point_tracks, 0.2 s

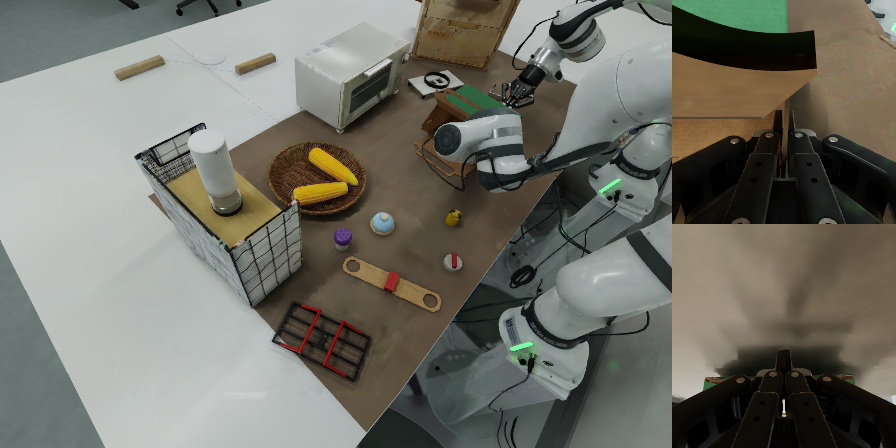R 601 -403 1155, -55 77 32, 65 64 -42, 1. L 463 -218 984, 62 -9 78, 64 63 -44, 4. Camera 716, 6 -57 -82
0: (527.6, 81.7, 1.117)
1: (500.3, 110.6, 1.160)
2: (505.3, 113.4, 1.151)
10: (475.9, 149.3, 0.890)
11: (490.2, 155.1, 0.978)
12: (483.6, 151.0, 0.989)

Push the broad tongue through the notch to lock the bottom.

0: (526.2, 83.6, 1.128)
1: (499.1, 112.1, 1.171)
2: (503.8, 114.9, 1.163)
10: (474.5, 151.3, 0.893)
11: (488.9, 156.6, 0.981)
12: (483.3, 153.1, 0.991)
